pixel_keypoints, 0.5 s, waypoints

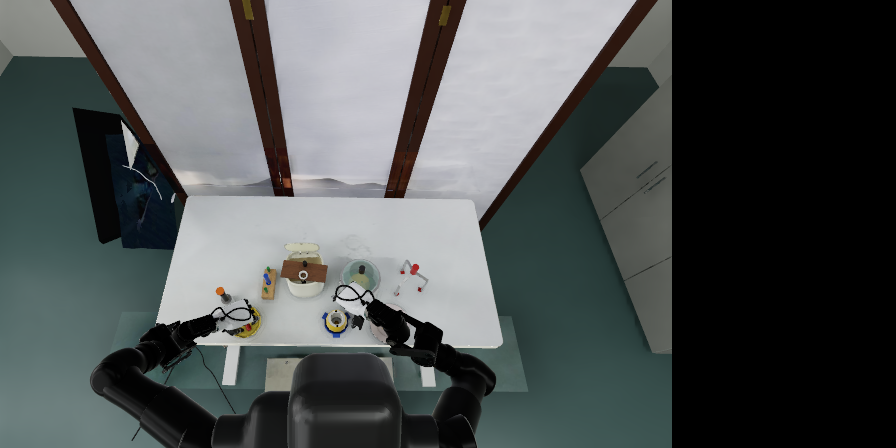R 24 273 1133, -42 67 61, -57 -72 39, 86, tips -54 104 182, -49 204 190, -58 128 143, -77 133 132, -96 140 122. L -298 348 1243, 13 65 75, 81 -50 30, 30, tips 38 113 198, 41 178 210, 43 126 150, 64 130 145, 85 133 139. Camera 1269, 1 -49 -87

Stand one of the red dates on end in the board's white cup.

R512593491504633509494617484t501520497i492476505 L401628500415650497410655504t500506499i500492499
